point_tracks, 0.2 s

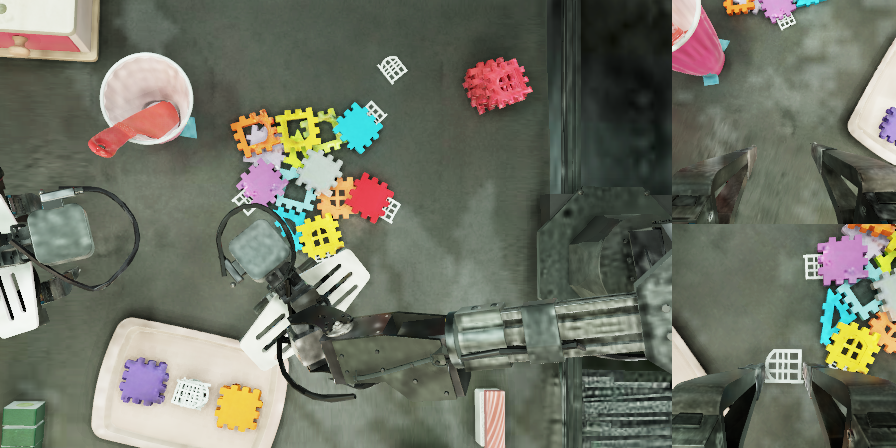R -61 75 771, -33 -17 93, 75 -65 14, 30. L -296 24 702, 24 -7 97, 30 95 -1, 51. Camera 840, 13 -4 -99
0: (314.1, 318.9, 0.660)
1: (268.3, 301.7, 0.768)
2: (300.5, 273.5, 0.775)
10: (-24.7, 259.0, 0.586)
11: (71.6, 277.0, 0.702)
12: (52.4, 214.5, 0.703)

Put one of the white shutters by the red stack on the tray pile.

0: (292.3, 347.2, 0.657)
1: (250.9, 328.8, 0.766)
2: (276.7, 299.7, 0.771)
10: (-24.5, 259.1, 0.586)
11: (71.7, 277.0, 0.702)
12: (52.3, 214.5, 0.703)
